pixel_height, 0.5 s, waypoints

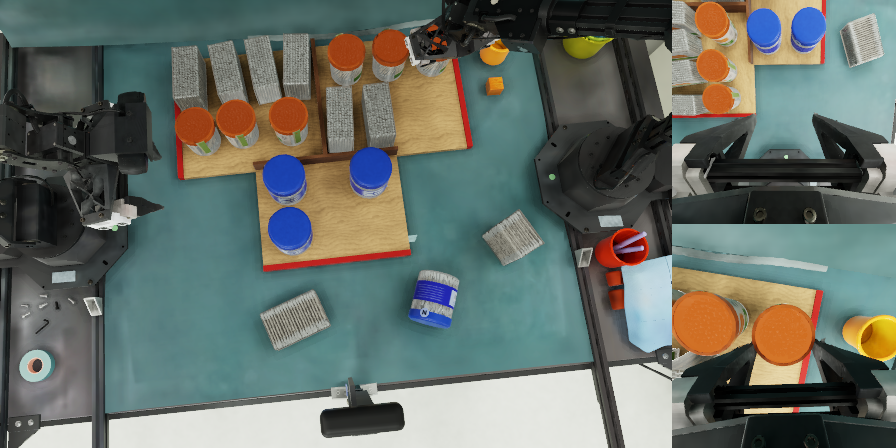R 177 844 499, -8 95 29, 96 -1 30, 61. L -258 684 211, 40 92 4, 10 -1 -99, 66. Camera 930, -1 98 21, 100 1 0

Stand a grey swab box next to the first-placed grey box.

R441050087499500500505 L151181247500500500501
